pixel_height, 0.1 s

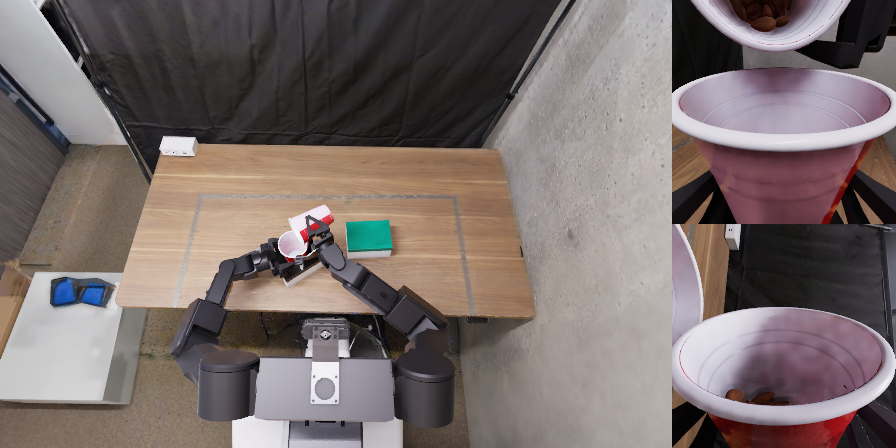R -84 1072 574, -53 -1 85, -3 -100 -3, 81. L -144 1202 539, 94 0 33, 33 -1 -94, 78. Camera 1340, 0 88 47, 100 0 0

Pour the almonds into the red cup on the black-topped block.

R308225272506499490497 L295252138500500500497
